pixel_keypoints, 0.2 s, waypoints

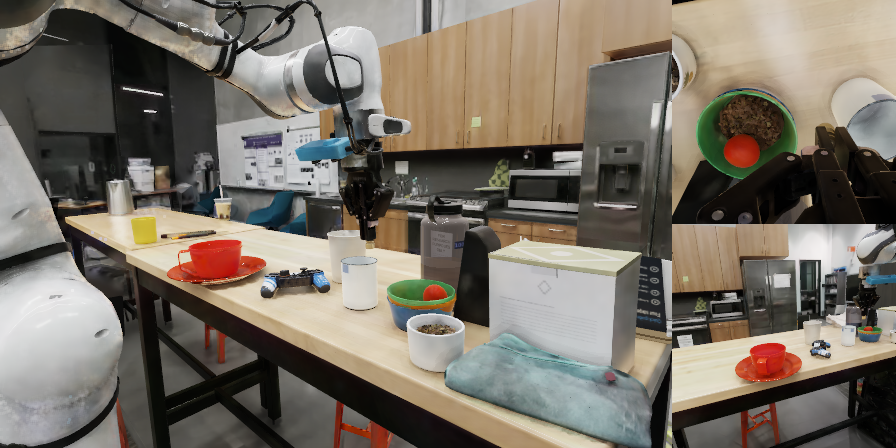R 58 17 726, 9 98 19, -55 -11 83, 11. Camera 294, -4 -99 -15

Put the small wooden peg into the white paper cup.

R520404597526495600520494585
